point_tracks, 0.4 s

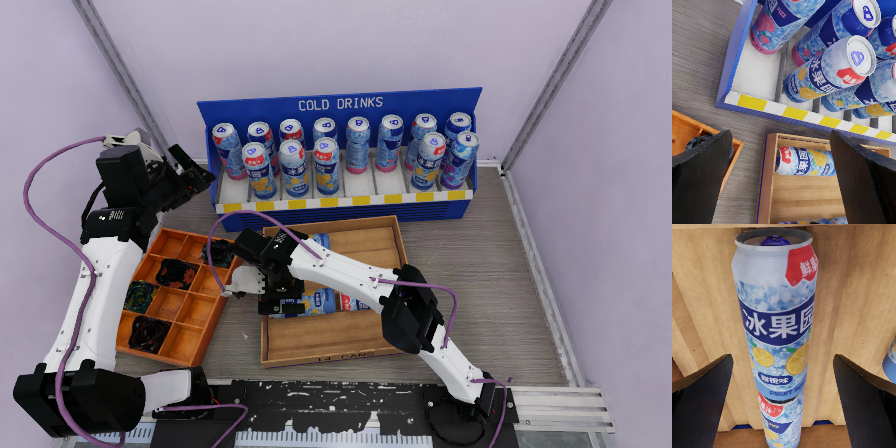R -99 172 835, -16 51 84, -11 -86 50, 79. L -315 -92 757, 4 -51 86, 86 -42 -28, 79. Camera 892, -2 -56 -83
0: (298.6, 275.6, 0.734)
1: (296.3, 315.0, 0.810)
2: (294.3, 275.7, 0.860)
10: (168.4, 207.7, 0.654)
11: (210.3, 172.2, 0.744)
12: (176.9, 192.4, 0.771)

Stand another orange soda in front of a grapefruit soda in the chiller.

0: (296.7, 283.0, 0.778)
1: (298.9, 321.7, 0.850)
2: (297.0, 284.6, 0.905)
10: (168.4, 207.7, 0.654)
11: (210.5, 172.0, 0.743)
12: (176.7, 192.4, 0.771)
